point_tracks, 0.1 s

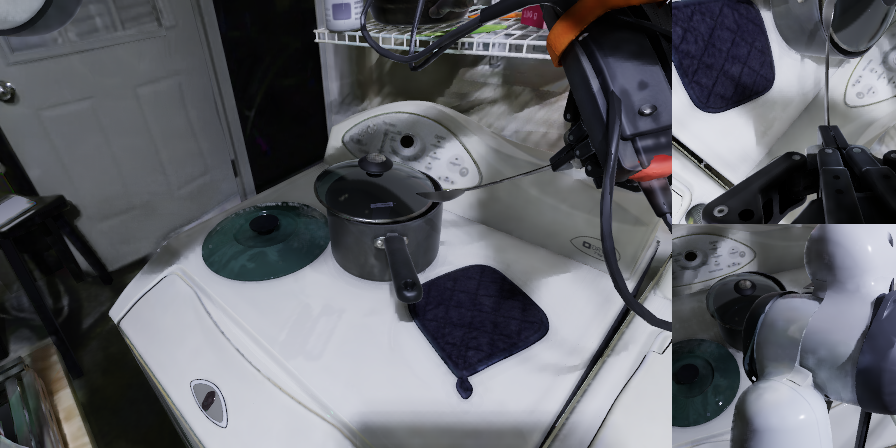R 224 -62 391, -4 30 95, -17 -94 29, 3. Camera 439, -8 -82 -56
0: (669.6, 79.8, 0.277)
1: (571.0, 170.4, 0.388)
2: (562.9, 149.0, 0.395)

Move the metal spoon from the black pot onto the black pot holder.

0: (675.0, 133.5, 0.285)
1: (572.8, 204.4, 0.397)
2: (570.8, 185.5, 0.403)
